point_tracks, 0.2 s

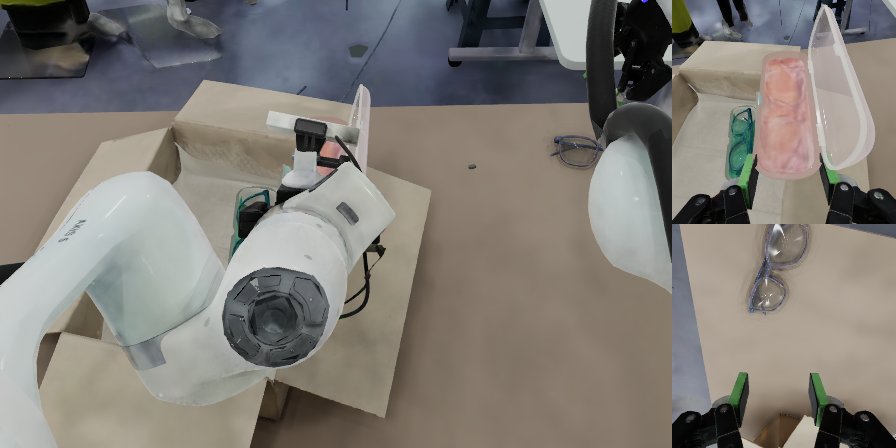R 361 -182 1001, -28 59 75, 18 80 -57, 58. L -22 -17 819, 5 -23 97, 100 5 -3, 58. Camera 826, 0 -62 -78
0: (655.6, 19.2, 0.910)
1: (591.2, 70.5, 1.023)
2: (613.0, 110.6, 0.979)
10: (306.9, 235.6, 0.702)
11: (351.2, 210.8, 0.818)
12: (280.9, 207.3, 0.820)

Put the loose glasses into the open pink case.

0: (651.2, 29.9, 0.938)
1: (599.9, 81.1, 1.055)
2: (616.0, 119.5, 1.007)
10: (306.8, 235.4, 0.702)
11: (333.4, 209.8, 0.818)
12: (298.4, 208.1, 0.820)
